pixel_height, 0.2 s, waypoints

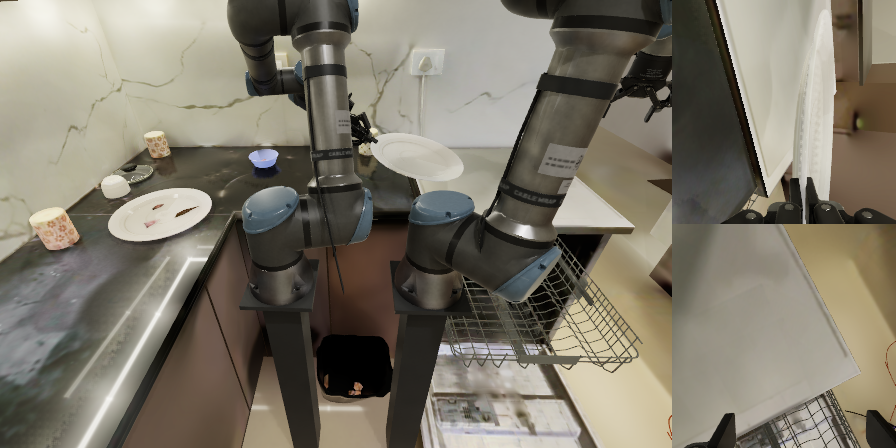R 743 295 867, 10 98 18, 88 0 -48, 88. L 115 419 1067, 82 46 -34, 42 -89 -18, 6. Camera 581, -1 58 82, 100 3 0

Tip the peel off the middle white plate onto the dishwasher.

R624119286 L408148131495496490494
